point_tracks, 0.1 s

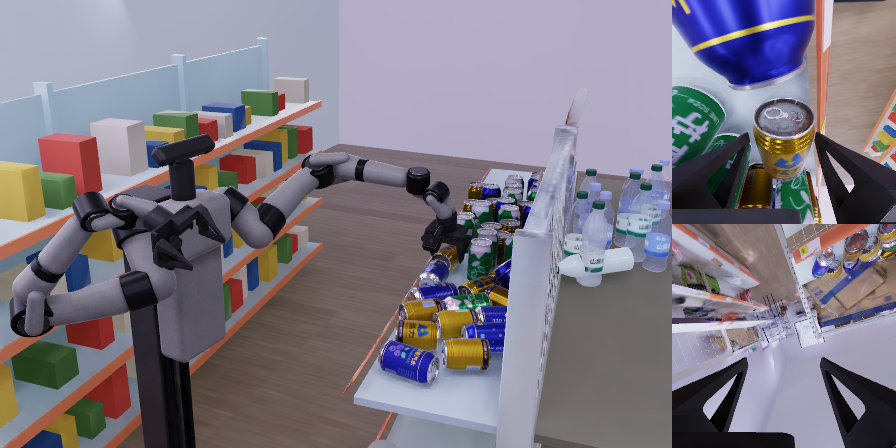R -254 53 1363, 81 49 -32, 57 -55 61, 89. L 309 88 1957, 9 86 50, -84 -20 51, 80. Base. Camera 795, 0 -94 -34
0: (159.3, 220.9, 1.401)
1: (184.8, 267.9, 1.330)
2: (223.5, 235.8, 1.397)
10: (446.5, 218.2, 1.897)
11: (430.9, 251.7, 1.982)
12: (463.8, 259.8, 1.932)
base: (0.000, 0.000, 0.000)

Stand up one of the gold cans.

0: (159.3, 220.9, 1.401)
1: (184.8, 267.9, 1.330)
2: (223.4, 235.7, 1.397)
10: (446.2, 219.1, 1.899)
11: (434.6, 253.4, 1.978)
12: (458.4, 259.5, 1.941)
